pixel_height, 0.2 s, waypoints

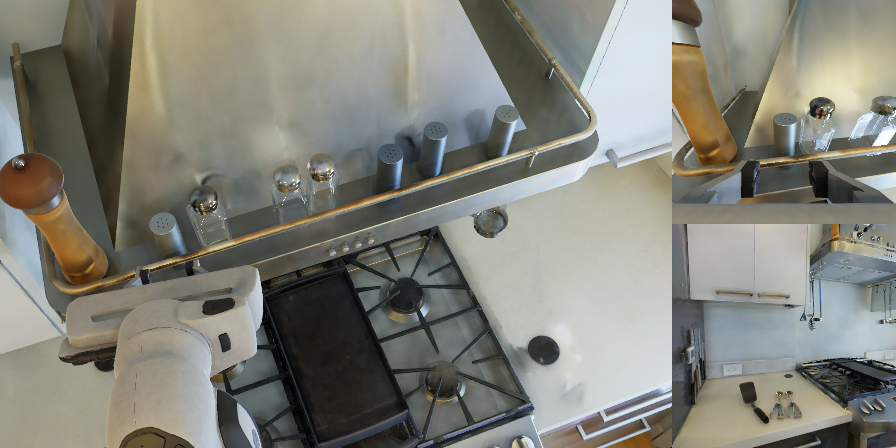R -195 689 365, -18 48 86, 98 0 21, 42. Camera 1566, -1 85 53, 100 1 0

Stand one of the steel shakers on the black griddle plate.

R166249882501501501501
